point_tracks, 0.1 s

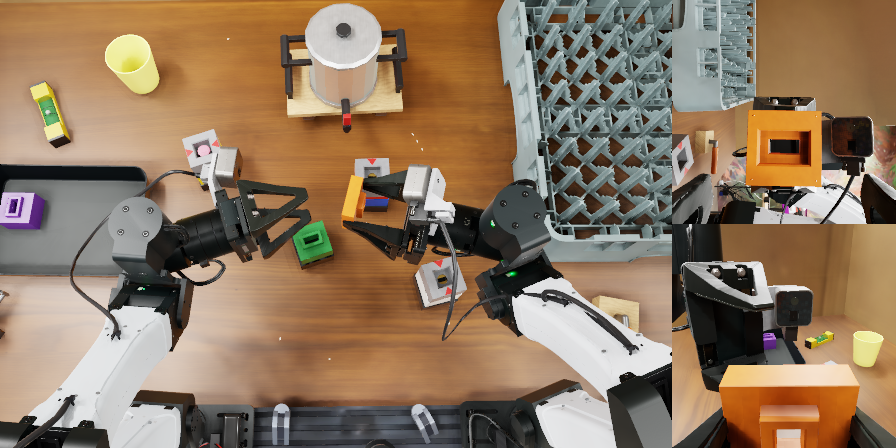R 26 -24 697, -97 -23 8, 24 -92 30, 52. L -46 -20 694, 95 -30 9, -1 -32 -95, 71. Camera 898, -1 -30 -95
0: (453.7, 226.8, 0.688)
1: (350.7, 231.8, 0.686)
2: (364.0, 178.4, 0.708)
10: (203.7, 237.7, 0.684)
11: (295.7, 194.1, 0.651)
12: (301.3, 220.3, 0.738)

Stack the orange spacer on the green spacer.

0: (453.9, 226.3, 0.687)
1: (351.6, 227.7, 0.687)
2: (363.1, 181.3, 0.705)
10: (202.5, 240.3, 0.682)
11: (295.4, 199.8, 0.647)
12: (301.1, 224.4, 0.735)
